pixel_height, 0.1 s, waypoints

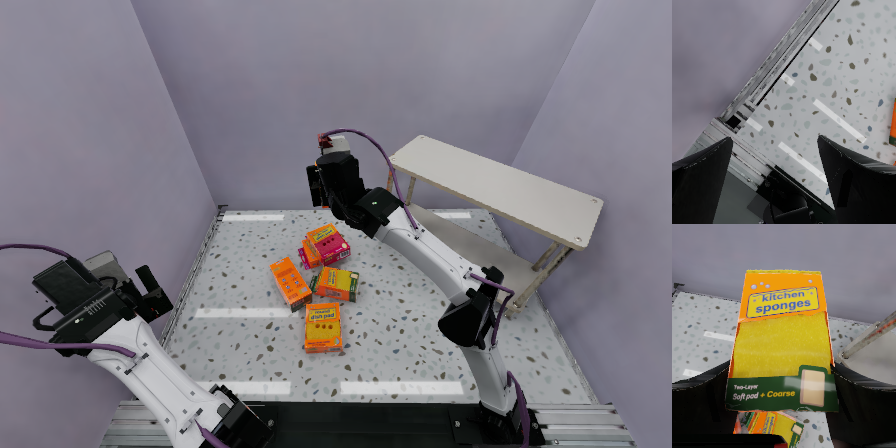R -18 457 577, -17 27 95, 98 -4 19, 67. L -425 551 270, -44 72 54, 77 0 63, 87. Camera 809, -2 72 70, 100 2 0

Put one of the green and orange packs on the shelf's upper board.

R356172392504510502494 L140316258500500500500
